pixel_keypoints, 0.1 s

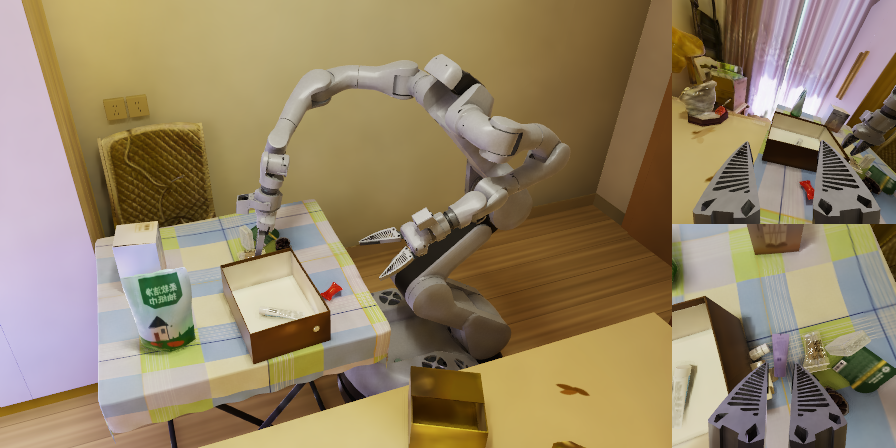R -261 90 2001, -21 82 54, -7 -56 83, 43. L 104 102 1708, -89 45 -5, -40 -73 55, 119. Camera 1286, 0 -83 -56

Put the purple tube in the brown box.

R429497500423550498424531502
